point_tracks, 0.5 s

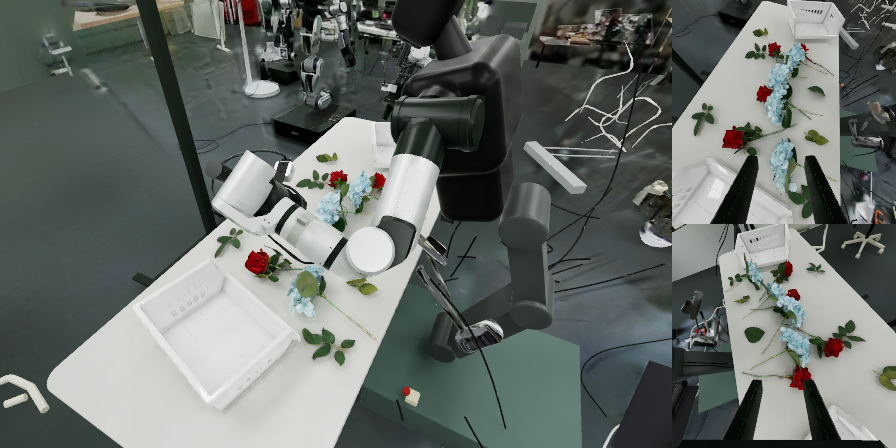R 206 -393 1290, -42 90 9, -67 -38 64, 44. L -114 -30 866, 24 14 96, 96 9 -25, 47. Camera 880, -1 -75 -66
0: (405.4, 88.4, 1.279)
1: (397.9, 120.2, 1.270)
2: (384.8, 117.1, 1.311)
10: (270.3, 202.4, 0.751)
11: (303.0, 212.9, 0.858)
12: (277.9, 210.9, 0.875)

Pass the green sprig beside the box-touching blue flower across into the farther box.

0: (405.4, 88.4, 1.279)
1: (396.6, 119.9, 1.273)
2: (386.0, 117.4, 1.307)
10: (270.9, 204.6, 0.753)
11: (302.1, 215.3, 0.860)
12: (279.1, 213.6, 0.875)
